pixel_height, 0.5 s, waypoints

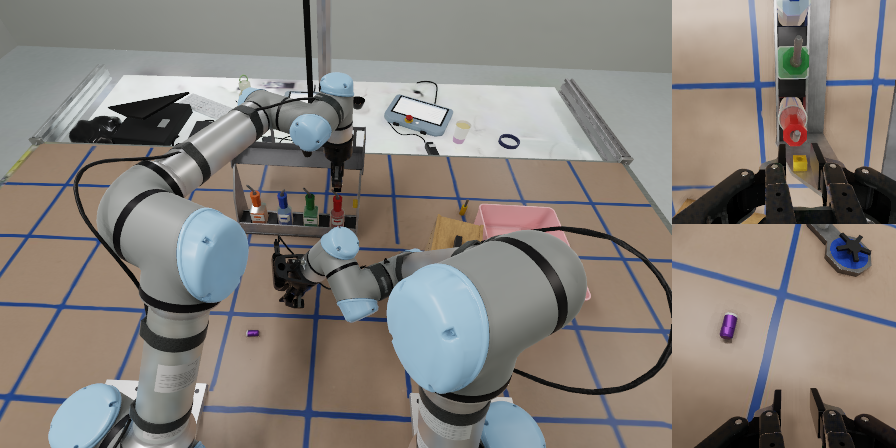R -133 882 462, -49 87 6, -17 -16 97, 28. L 14 728 732, 1 100 -1, 6 1 100, 26. Camera 949, 1 78 63, 100 -1 0

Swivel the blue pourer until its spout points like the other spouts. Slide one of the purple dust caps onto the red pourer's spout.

R260326048480514512499 L338185220500500500501
